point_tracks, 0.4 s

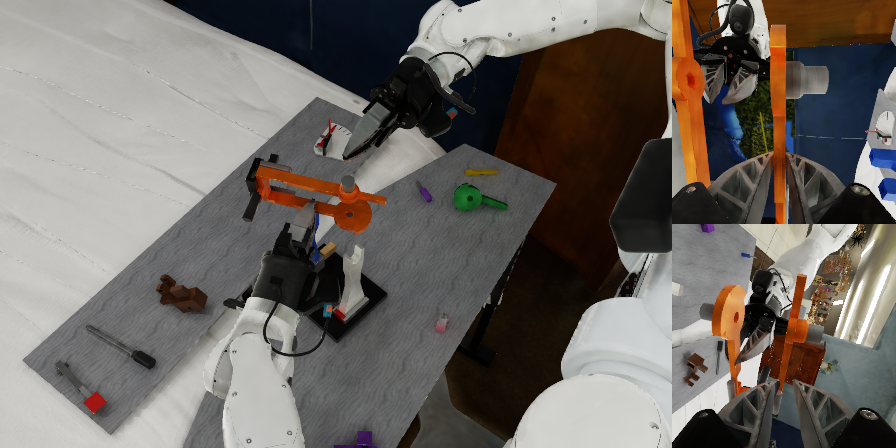R 17 -105 803, -64 73 -25, 5 -28 -96, 18. L -40 -23 837, 29 -85 44, 5 47 88, 8. Camera 1038, 0 -63 -78
0: (400.4, 92.0, 0.832)
1: (347.1, 154.6, 0.821)
2: (348.9, 143.5, 0.784)
10: (281.6, 282.0, 0.784)
11: (309.3, 213.2, 0.849)
12: (307.6, 203.9, 0.824)

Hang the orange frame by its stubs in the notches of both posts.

0: (400.9, 91.1, 0.832)
1: (347.4, 153.4, 0.821)
2: (349.3, 142.3, 0.785)
10: (278.9, 305.0, 0.741)
11: (300.0, 244.6, 0.833)
12: (294.9, 234.9, 0.820)
